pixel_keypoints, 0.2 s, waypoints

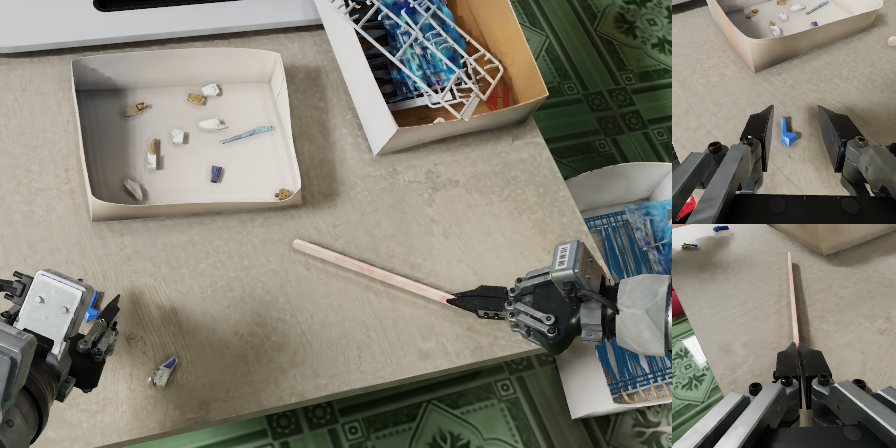R 121 76 998, -92 -4 39, 27 -78 56, 3. L -213 63 879, 15 -38 91, 93 38 0, 35. Camera 855, 22 -51 -83

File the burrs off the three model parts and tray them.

R740627500617624501621602499 L187728497275639497223605497
